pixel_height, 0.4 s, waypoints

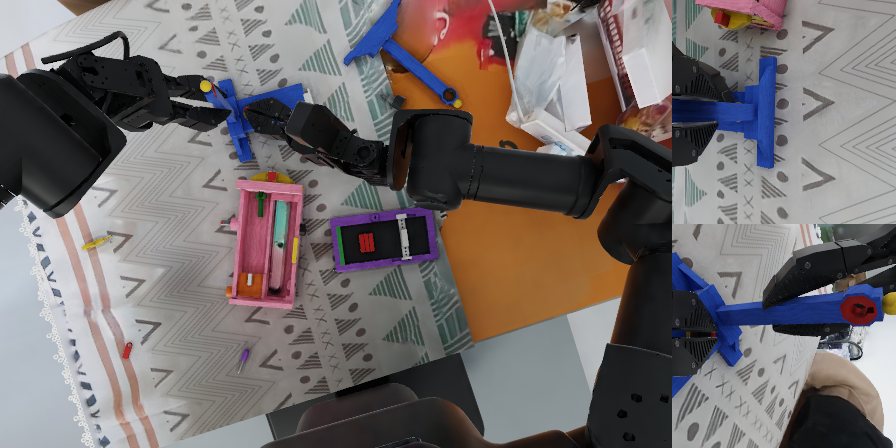R -131 761 186, -78 51 37, 43 0 90, 5. L -180 695 182, 48 87 13, -27 1 96, 20. Camera 808, 1 100 -1, 100 -1 0

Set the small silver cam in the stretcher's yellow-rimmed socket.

R255116046500534500495 L220106113500501500480
